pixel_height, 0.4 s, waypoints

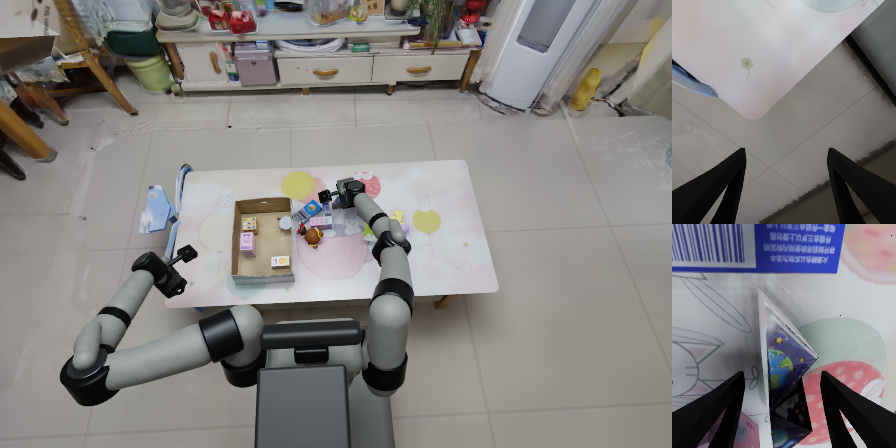R 34 1259 748, -3 98 20, -24 -21 95, 55. L -493 1099 358, -1 100 0, 74 1 -67, 59. Camera 1296, -1 89 46, 100 1 0

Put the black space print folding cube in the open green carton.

R346201028500499501485 L174285198500500500501
